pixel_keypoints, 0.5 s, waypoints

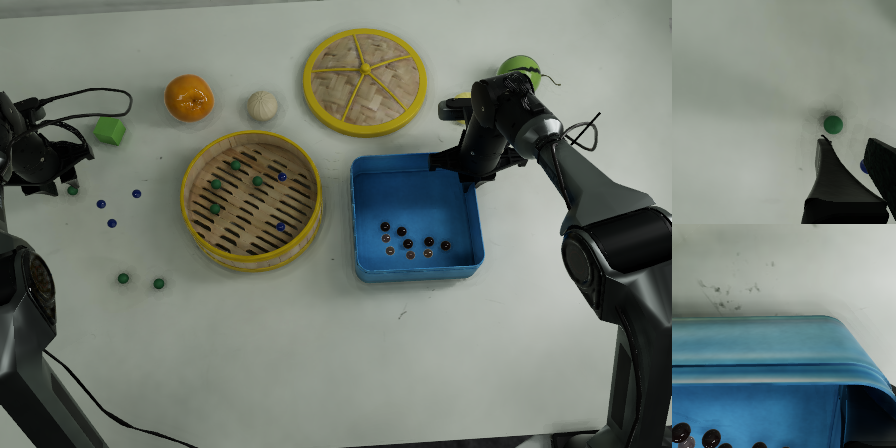R 213 -66 909, 2 43 90, 100 -5 0, 3. L -430 -64 888, -3 29 96, 93 -35 14, 27. Camera 855, -1 -35 -94

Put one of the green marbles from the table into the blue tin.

R647377500625439500637438500 L203406548254440542223456543
